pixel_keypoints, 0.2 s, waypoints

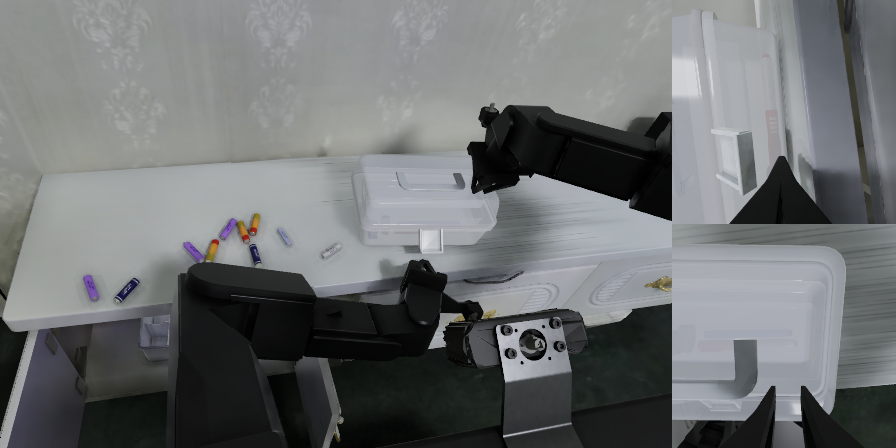R 263 -67 860, -14 48 86, 99 -1 16, 19. L 164 75 876, 24 -53 81, -18 80 57, 0. Base. Camera 1022, 12 -67 -73

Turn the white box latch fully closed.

R673390508633451505654451506 L580617496584558495587546495 B500500500
